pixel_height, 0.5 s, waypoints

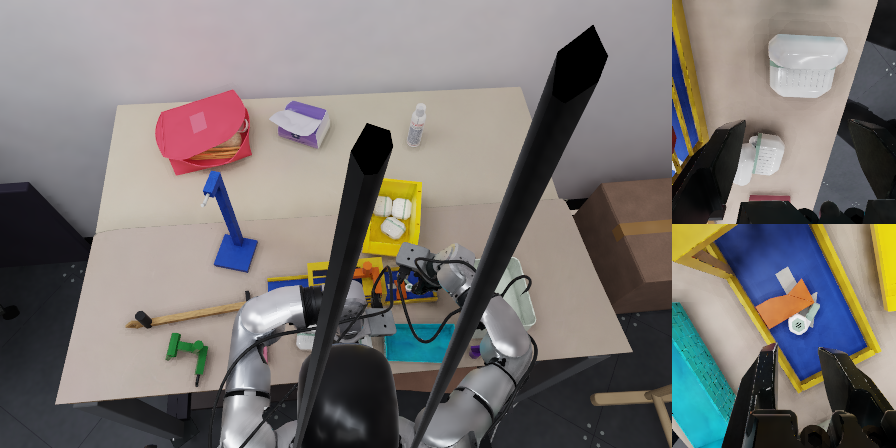R 179 953 393, -23 97 11, 42 0 91, 26. L 27 944 264, 4 100 0, 17 0 -98, 71. Camera 1004, 0 87 49, 100 -1 0

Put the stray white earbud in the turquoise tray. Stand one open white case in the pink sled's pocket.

R417283051500500500499 L364347046495506534501
